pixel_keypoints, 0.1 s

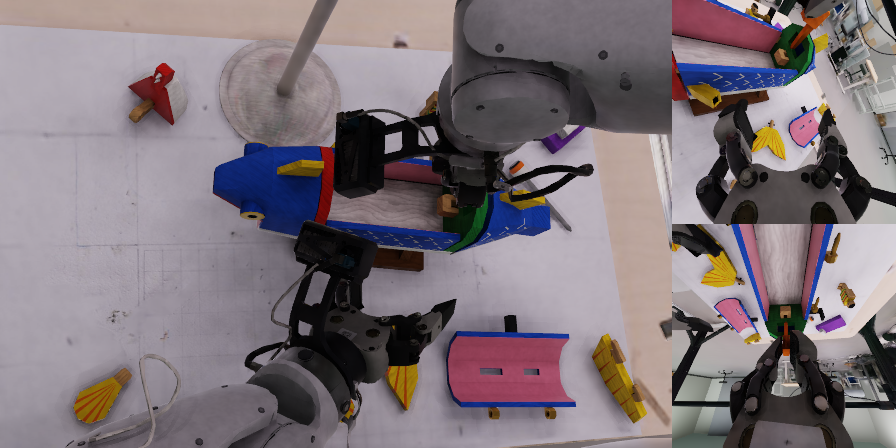R 121 -43 768, 1 29 96, 3 -96 29, 10. L 69 69 789, 56 -46 69, 83 25 -51, 89. Camera 852, 27 -27 -92

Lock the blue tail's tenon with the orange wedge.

R641364512622450513621422509 L502706500619628498521579501
